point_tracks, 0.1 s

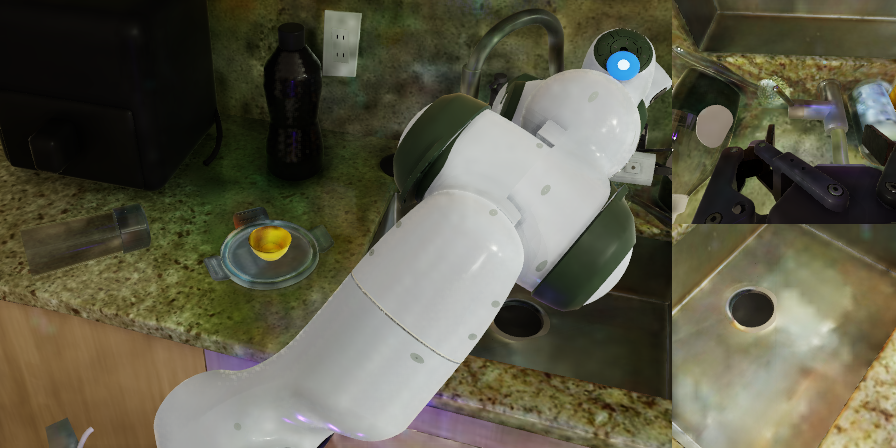R 405 -118 1331, 18 26 95, -96 -17 23, 90. Camera 1032, 0 -79 -61
0: (599.1, 121.5, 1.217)
1: (626.1, 154.8, 1.318)
2: (555.4, 144.4, 1.344)

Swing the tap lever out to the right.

0: (595.1, 125.1, 1.215)
1: (622.2, 158.7, 1.317)
2: (551.5, 148.0, 1.342)
